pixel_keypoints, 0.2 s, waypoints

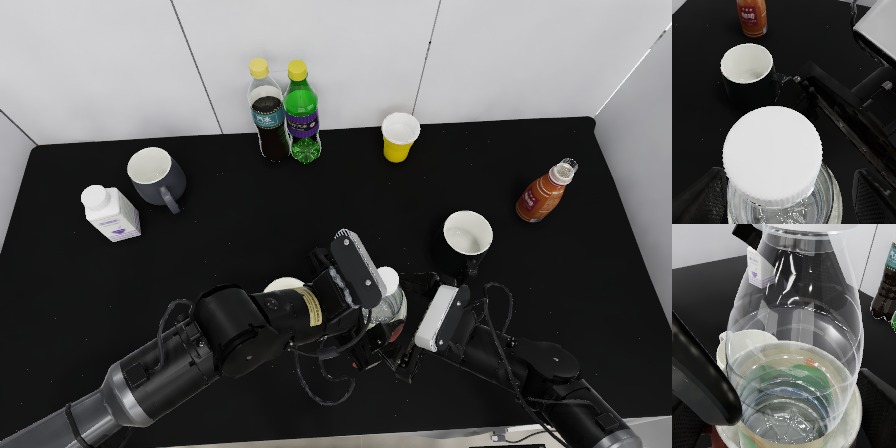R 59 109 582, -83 -30 47, 50 -78 38, 82. L 54 92 538, 67 0 74, 43 82 -38, 70. Camera 757, 0 -43 -90

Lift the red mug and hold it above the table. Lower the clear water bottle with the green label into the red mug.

R613695625529669631548617600 L421644343529673361491560375
